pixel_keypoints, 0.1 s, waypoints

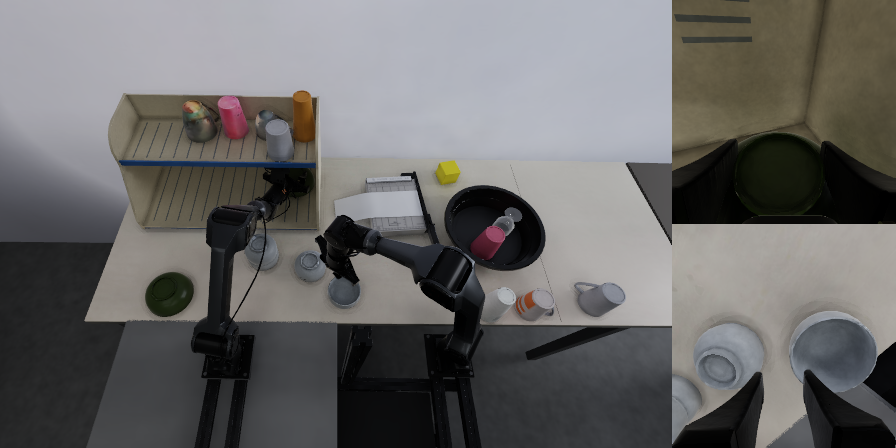R -4 128 974, -9 46 88, 63 71 -31, 34. L -145 -184 1200, 33 -62 71, 94 32 -16, 70. Camera 1017, 2 -52 -86

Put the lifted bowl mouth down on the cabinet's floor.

R503546500492558501506582497 L444451504466426507453420502
